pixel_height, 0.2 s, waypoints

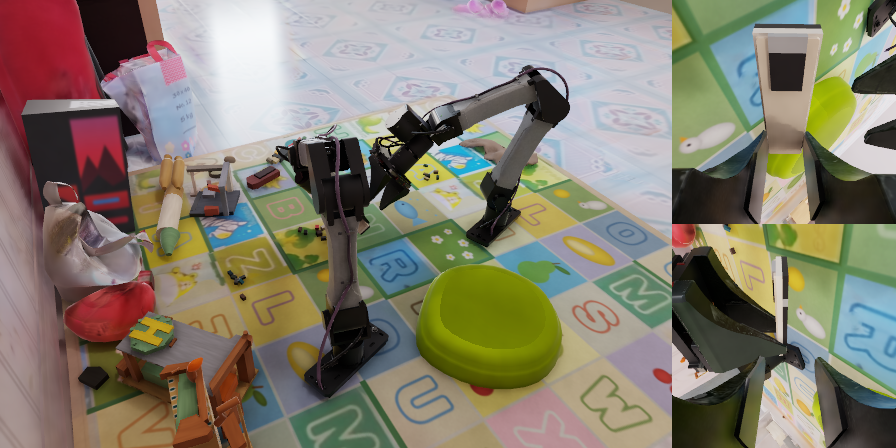R 104 713 1009, -68 69 -25, 65 73 21, 43. L 60 747 957, 62 76 21, 72 -65 24, 30. Camera 873, 0 62 79, 100 0 0

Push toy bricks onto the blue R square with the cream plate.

R372202155500501502499 L360223126501499497470
